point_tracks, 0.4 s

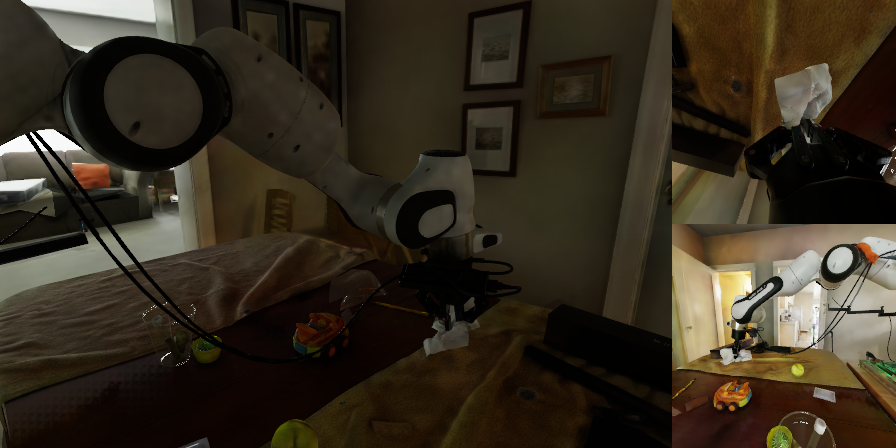R 223 201 752, 16 91 38, -89 -4 46, 15. Camera 480, 1 -96 -27
0: (450.5, 275.6, 0.706)
1: (462.8, 331.4, 0.744)
2: (444.1, 328.3, 0.760)

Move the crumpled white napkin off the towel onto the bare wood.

0: (450.1, 276.0, 0.707)
1: (458.6, 331.2, 0.748)
2: (447.9, 329.5, 0.757)
